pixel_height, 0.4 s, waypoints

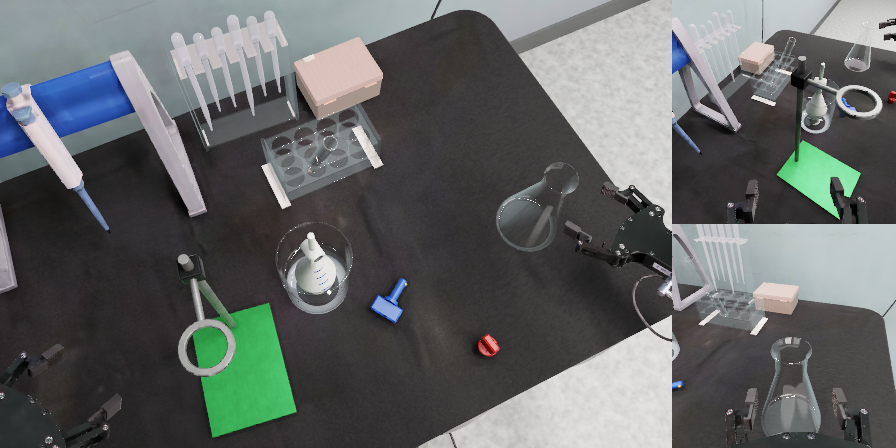R 318 635 285, -67 27 69, 72 1 69, 70. L -239 540 68, 51 50 70, 81 0 -59, 70. Camera 765, 0 92 39, 100 0 0

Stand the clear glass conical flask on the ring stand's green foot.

R573198125501500500500 L078384225500500500500
